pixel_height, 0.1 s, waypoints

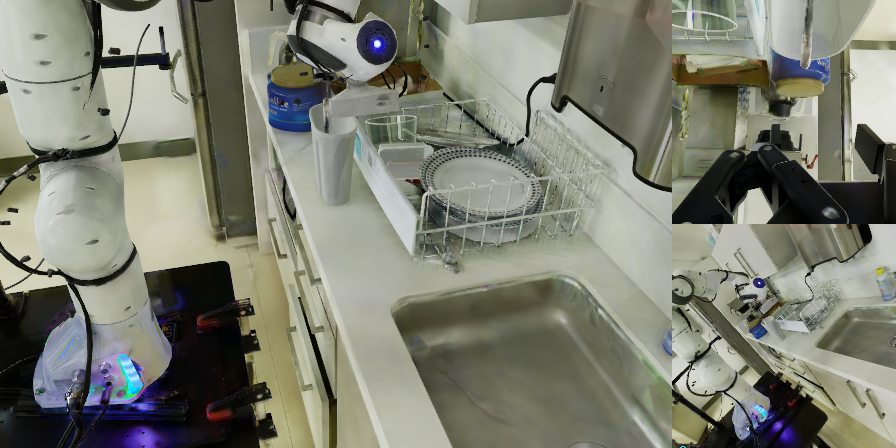R 6 519 1236, -18 52 84, -97 3 -22, 62. Camera 848, 0 60 80, 100 0 0

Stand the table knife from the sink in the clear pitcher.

R337074333499499504501
